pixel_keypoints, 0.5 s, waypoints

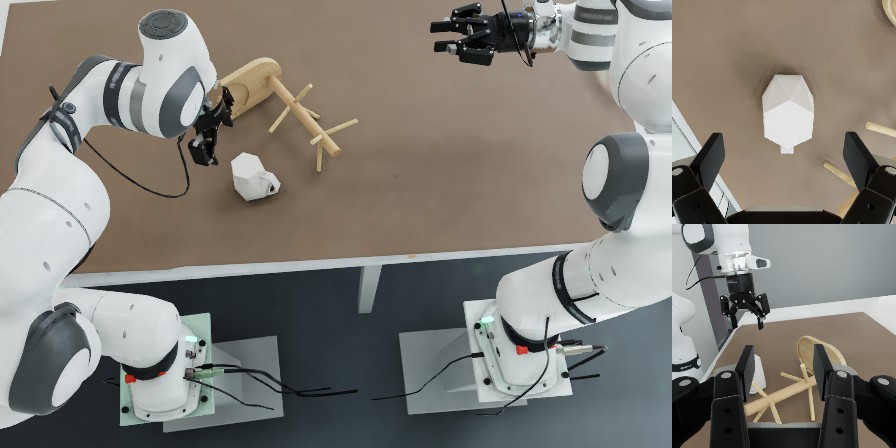R 192 -353 1007, -100 7 0, -7 -89 45, 47. L -231 -161 1078, 4 37 93, 27 -90 34, 88. Camera 1138, -2 -35 -94

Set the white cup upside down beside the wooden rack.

R664215500604239501598205499 L353334485380350487360419486
